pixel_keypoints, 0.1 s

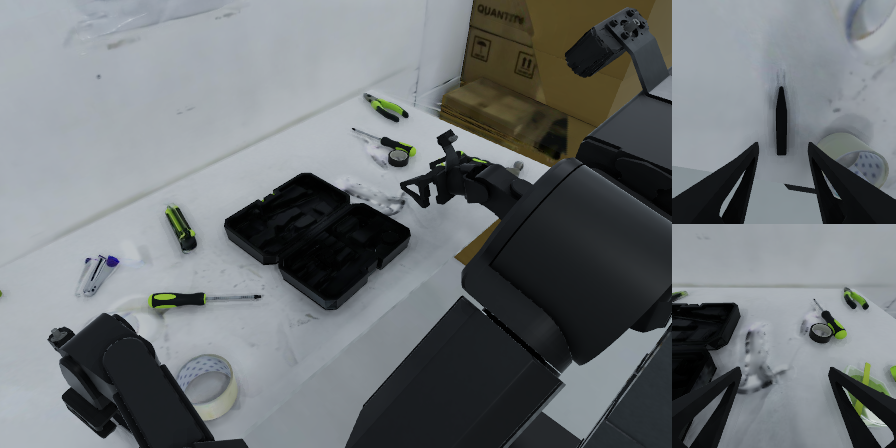R 181 -104 1076, -66 -17 73, 71 -47 53, 99. L -290 254 687, -14 66 74, 54 -57 62, 55. Camera 708, 0 -74 -67

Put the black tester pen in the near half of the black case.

R631437501 L271717496310742498264811493
